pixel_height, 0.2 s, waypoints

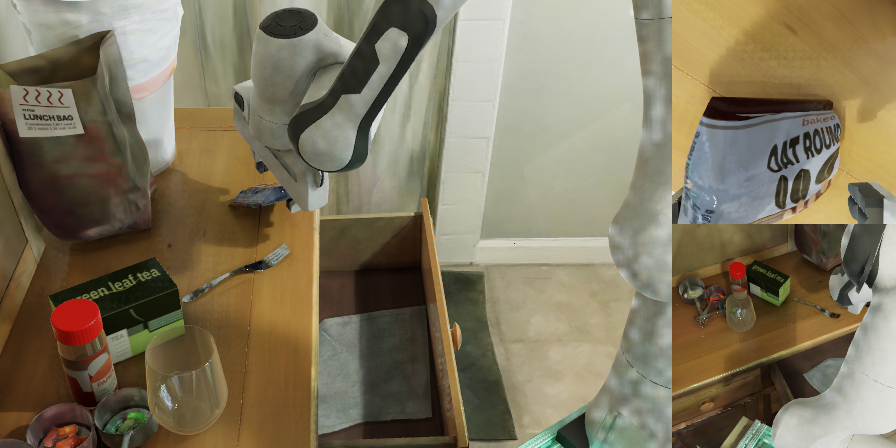R -85 703 997, -10 98 19, -55 -21 81, 75. Camera 757, 0 61 79, 100 0 0

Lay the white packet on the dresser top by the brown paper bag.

R280201037490499496503
